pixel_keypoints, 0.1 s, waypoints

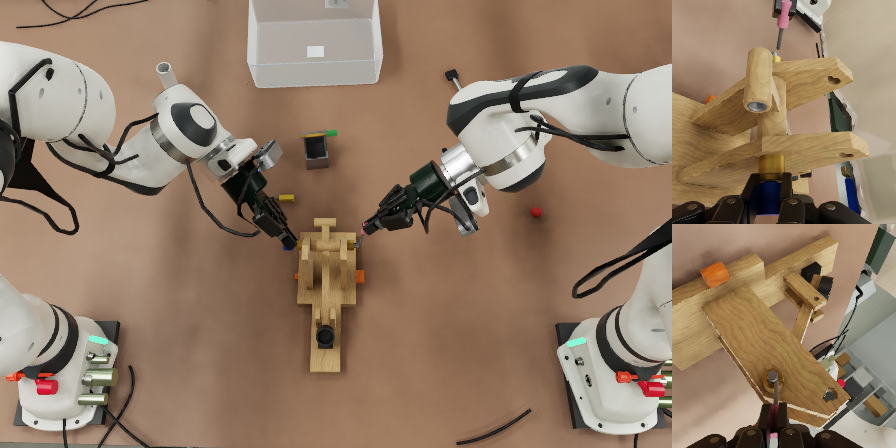R 65 5 1055, -78 54 32, -1 50 -87, 9. L -90 33 1080, 59 78 20, -4 27 -96, 20. Camera 1154, -1 -42 -91

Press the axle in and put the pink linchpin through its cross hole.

R583451505531499501531507509 L417452499454526510455522492
